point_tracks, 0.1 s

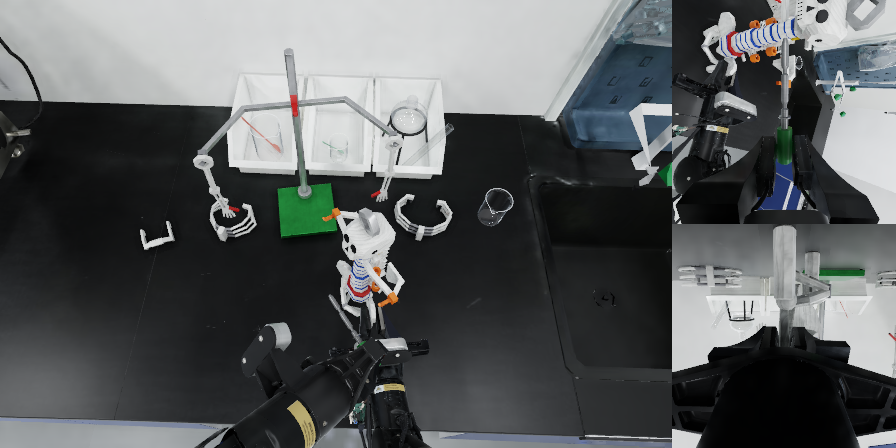R 63 159 763, -10 -76 64, -99 9 -5, 8. L 36 158 509, 59 -22 78, 49 -66 -56, 12. Camera 839, 0 -47 -88
0: (383.8, 383.4, 0.686)
1: (380.0, 314.1, 0.763)
2: (364.1, 315.7, 0.762)
10: (299.1, 417.7, 0.416)
11: (374.3, 353.0, 0.500)
12: (359.7, 366.4, 0.518)

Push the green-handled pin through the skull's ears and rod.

0: (383.7, 383.3, 0.687)
1: (377.6, 314.2, 0.763)
2: (366.3, 315.4, 0.762)
10: (302.9, 404.6, 0.406)
11: (382.4, 339.1, 0.484)
12: (373.7, 347.3, 0.497)
